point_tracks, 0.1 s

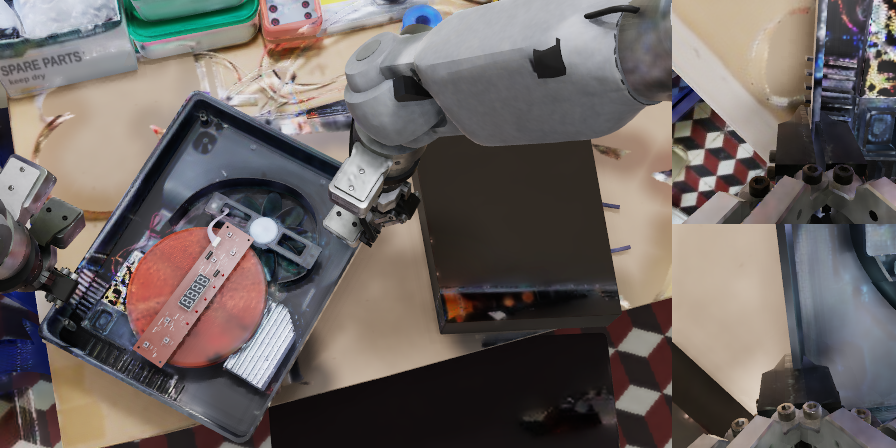R 41 9 1029, -5 43 90, -87 -45 17, 3. L -310 78 1005, 6 25 97, 89 43 -17, 3. Camera 1028, 0 -36 -93
0: (379.9, 184.4, 0.921)
1: (378.8, 236.3, 1.027)
2: (361.7, 227.4, 1.031)
10: (30.2, 270.5, 0.889)
11: (80.3, 294.7, 1.003)
12: (63.5, 285.8, 1.007)

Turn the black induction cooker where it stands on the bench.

0: (378.3, 168.9, 0.931)
1: (378.2, 221.1, 1.037)
2: (362.9, 215.2, 1.040)
10: (41.2, 291.9, 0.880)
11: (88.4, 311.8, 0.995)
12: (73.1, 305.7, 0.998)
